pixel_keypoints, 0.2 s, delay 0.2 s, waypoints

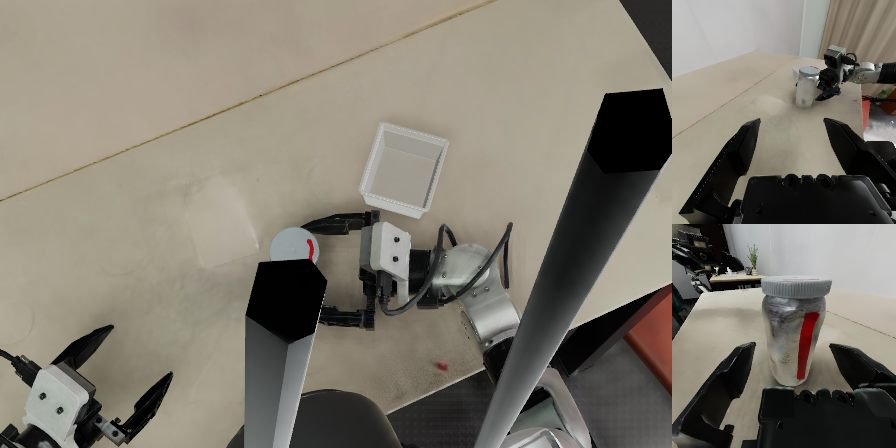R -31 47 1079, -99 -4 13, 9 -93 36, 85. L -193 128 973, 59 -63 51, 80 56 -23, 72. Camera 1078, 0 -35 -94

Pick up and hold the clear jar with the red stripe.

R574577502459614509464528496 L201805493330724503266629490
